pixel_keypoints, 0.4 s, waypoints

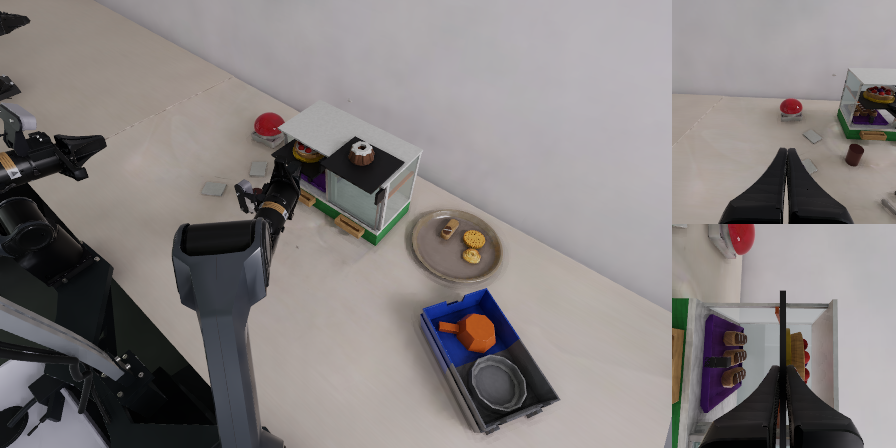R -89 -122 809, 24 -73 64, 1 -66 -75, 5. L -459 -157 710, 60 -46 66, 79 49 -38, 0. Camera 698, 0 -63 -78

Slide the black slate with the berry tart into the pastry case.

R452463525469411517469401523 L191411500266382500260376500
